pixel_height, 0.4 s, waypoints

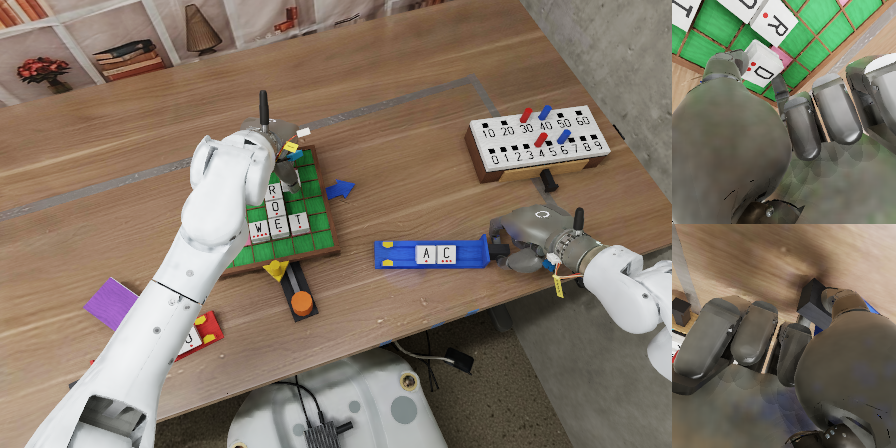R 293 762 317, -1 100 1, -1 1 -100, 16, tips -58 -150 228, -57 -175 229, -30 -138 133, -6 -138 135, 8 -150 123. L -84 704 435, -8 99 -13, -23 10 97, 29, tips -64 146 220, -66 187 222, -35 150 122, -17 156 123, 5 158 114. Camera 783, 0 90 44, 100 0 0

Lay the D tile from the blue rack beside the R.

R498252021500500500495t500500500 L290186062501499500493i500501500l500500500
